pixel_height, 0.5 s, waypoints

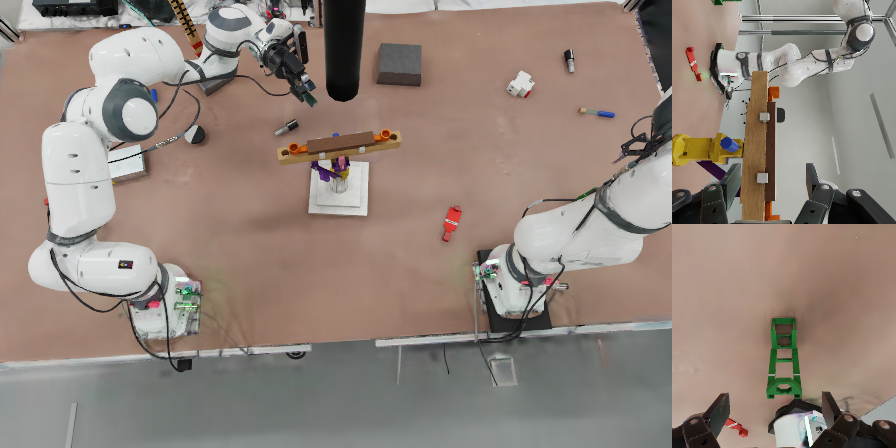R 819 984 439, -42 86 -27, 56 1 -83, 82. L -66 844 609, 64 -1 -77, 0 -100 1, 60. Camera 1164, 0 96 29, 100 0 0

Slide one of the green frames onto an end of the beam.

R607188108499500498501 L312095321500500500499
